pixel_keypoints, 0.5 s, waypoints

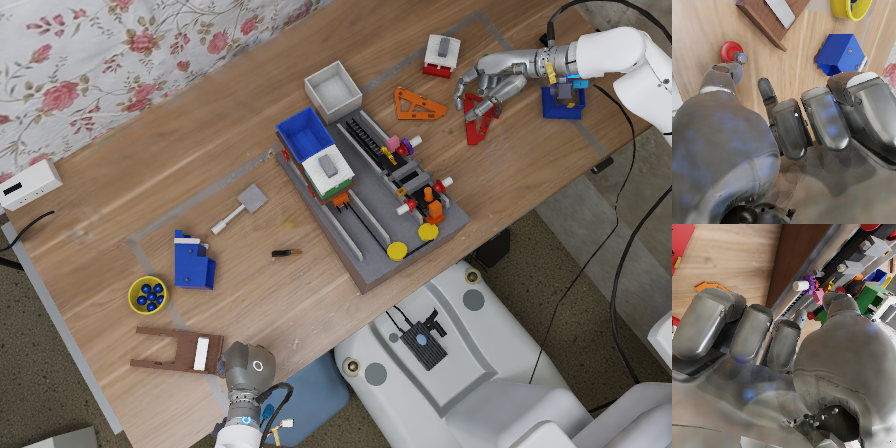R 251 -219 1060, -45 75 49, 31 64 -70, 25, tips -61 -143 236, -57 -176 236, -29 -143 139, -8 -143 134, 11 -149 126. L -181 287 1076, -51 20 84, 1 -97 24, 21, tips -62 151 219, -61 181 221, -33 153 124, -12 156 120, 8 161 112. Camera 1205, 0 -24 -97

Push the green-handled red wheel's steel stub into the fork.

R665250500622323502635342498t500500500i500500500 L433718509409696509408735507t498497501i498504501m500500500
